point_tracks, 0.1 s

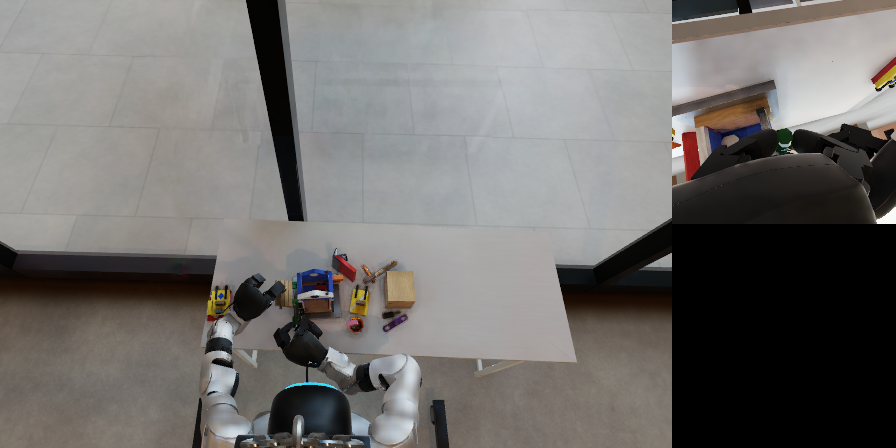R -102 255 1025, -21 -45 87, -96 -9 -28, 12, tips -19 80 126, -19 97 121, -51 43 53. L -146 168 1049, 60 -22 77, 60 -50 -62, 11, tips 19 73 123, 13 85 122, 47 33 51. Camera 1110, 2 -45 -89
0: (302.5, 359.5, 0.921)
1: (302.0, 324.5, 1.029)
2: (289.6, 324.3, 1.020)
3: (-0.019, 0.080, 0.126)
4: (-0.019, 0.097, 0.121)
5: (-0.051, 0.043, 0.053)
10: (243.9, 306.0, 0.957)
11: (282.9, 286.1, 1.039)
12: (276.7, 290.8, 1.059)
13: (0.019, 0.073, 0.123)
14: (0.013, 0.085, 0.122)
15: (0.047, 0.033, 0.051)

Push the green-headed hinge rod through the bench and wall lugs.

0: (302.6, 356.4, 0.923)
1: (299.9, 321.6, 1.030)
2: (292.1, 321.4, 1.024)
4: (-0.019, 0.098, 0.122)
10: (243.9, 306.1, 0.957)
11: (281.7, 286.9, 1.043)
12: (277.8, 290.0, 1.055)
